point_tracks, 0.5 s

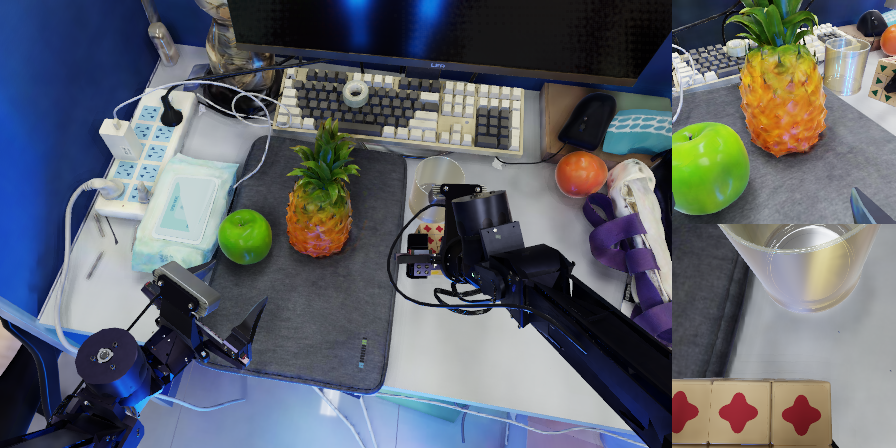R 148 43 772, -19 -6 98, 98 2 19, 57. L -134 80 685, 58 -62 54, 81 52 -28, 86. Camera 764, 0 -47 -88
0: (471.7, 263.4, 0.655)
1: (411.0, 252.6, 0.765)
2: (460.1, 252.8, 0.780)
10: (165.9, 353.3, 0.620)
11: (265.7, 307.7, 0.670)
12: (204.5, 263.3, 0.700)

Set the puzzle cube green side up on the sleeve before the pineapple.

0: (461.5, 272.5, 0.632)
1: (396.9, 260.0, 0.733)
2: (417.8, 262.1, 0.748)
10: (154.5, 351.6, 0.616)
11: (263.1, 321.5, 0.648)
12: (211.6, 263.5, 0.686)
